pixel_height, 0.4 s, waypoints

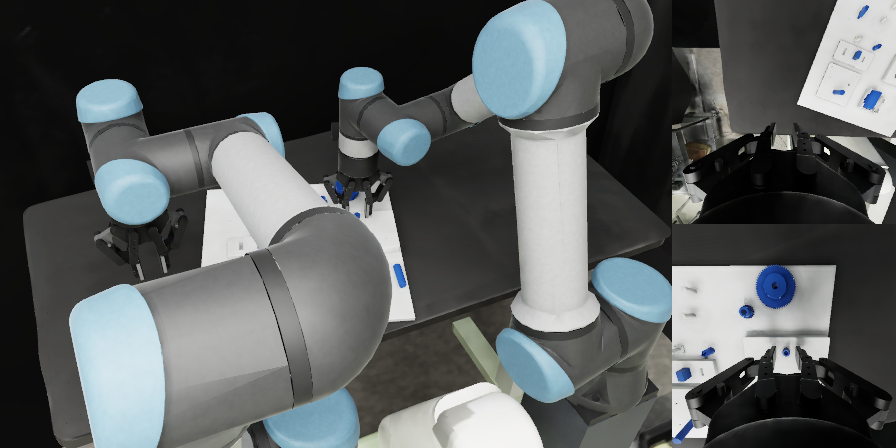R 40 926 1036, -1 100 0, 100 1 8, 31. L -280 765 732, 0 100 -1, 91 0 41, 27. Camera 974, 0 68 73, 100 0 0

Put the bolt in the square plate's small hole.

R357211044500500500499 L151264209500500500501
